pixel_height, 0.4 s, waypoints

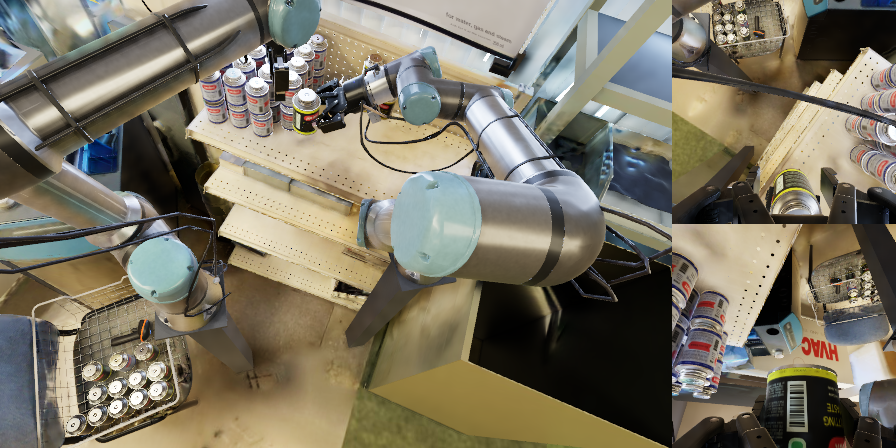R -4 624 642, -85 53 -5, 5 -1 -100, 66. L -67 520 616, 0 100 0, -23 0 97, 60. Camera 876, 10 87 48, 99 -11 0

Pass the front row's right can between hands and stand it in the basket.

R292114281501491500476 L294077386500512500499
